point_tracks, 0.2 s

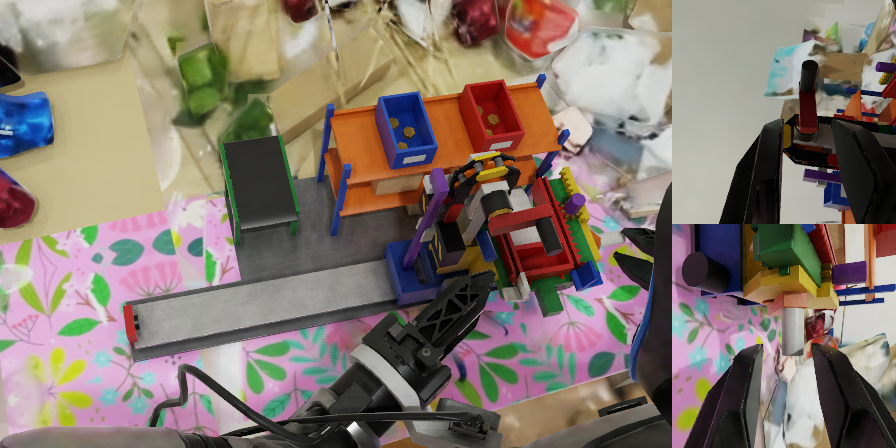R 281 23 742, -71 -47 53, 1 -75 -66, 27. L 105 48 569, 73 -64 25, 4 40 91, 27. Camera 715, 10 -45 -89
0: (753.8, 314.8, 0.679)
1: (623.2, 265.5, 0.758)
2: (636.0, 229.4, 0.727)
10: (362.3, 404.5, 0.538)
11: (475.7, 300.2, 0.590)
12: (484.1, 279.2, 0.547)

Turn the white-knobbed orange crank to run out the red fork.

0: (745.3, 308.9, 0.683)
1: (616.3, 259.5, 0.761)
2: (629.3, 223.5, 0.729)
10: (362.2, 404.5, 0.538)
11: (475.5, 300.0, 0.590)
12: (483.9, 279.2, 0.547)
